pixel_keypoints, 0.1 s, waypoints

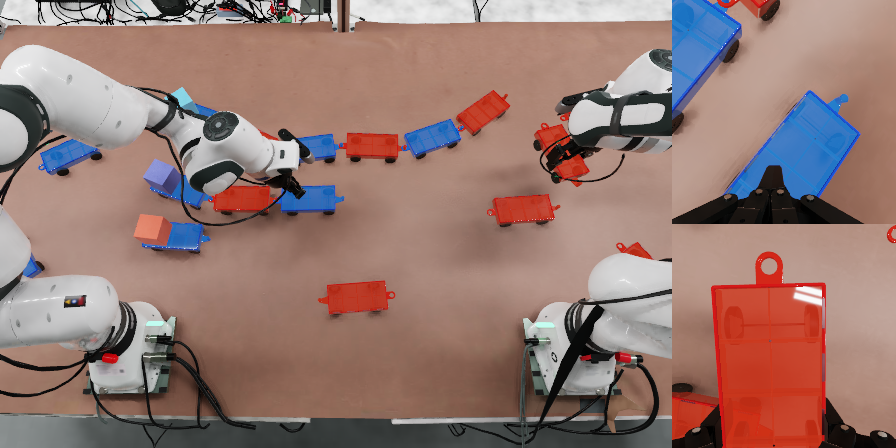R 581 -156 1029, 0 36 93, 96 -26 10, 72. L -95 -86 1077, 37 29 88, 62 63 -47, 0. Camera 1041, -1 -34 -94

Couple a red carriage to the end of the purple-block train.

R741374492706418494723406492 L443431510467463507462454510
